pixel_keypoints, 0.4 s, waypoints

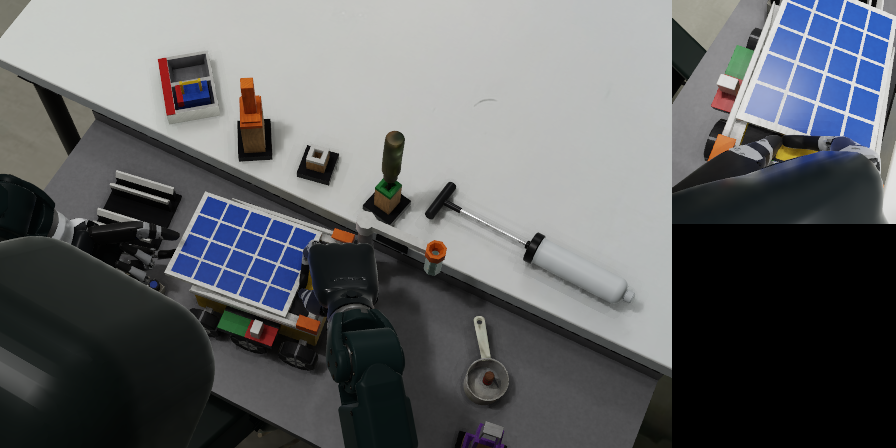R -46 83 1266, -56 21 80, 6 -95 30, 0, tips -24 106 163, -33 132 192, -35 84 132, -58 91 125, -76 101 110. L -212 28 1295, 96 -21 17, -6 45 89, 45, tips 34 76 176, 41 157 192, 45 88 133, 67 94 123, 84 103 107. Camera 1214, 0 -44 -90

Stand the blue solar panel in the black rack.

R518572500464607500465584500 L259553502351534497348510507t500503500i501493500
